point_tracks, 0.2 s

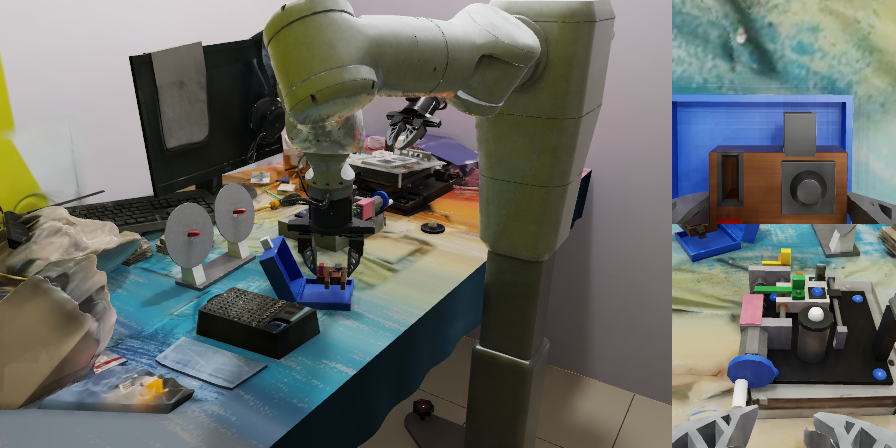R 149 -189 1453, -52 76 -39, -77 -22 59, 26. L -7 85 1073, 2 87 49, 100 3 -9, 52. Camera 522, -1 -93 -36
0: (420.4, 112.2, 1.500)
1: (405.3, 147.4, 1.439)
2: (389.6, 144.7, 1.467)
10: (330.4, 212.6, 1.014)
11: (352.1, 272.3, 1.069)
12: (312.1, 270.9, 1.076)

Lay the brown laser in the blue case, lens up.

0: (420.4, 112.2, 1.500)
1: (405.3, 147.4, 1.439)
2: (389.5, 144.6, 1.467)
10: (328.6, 212.9, 1.013)
11: (338.8, 272.3, 1.070)
12: (321.6, 271.6, 1.073)
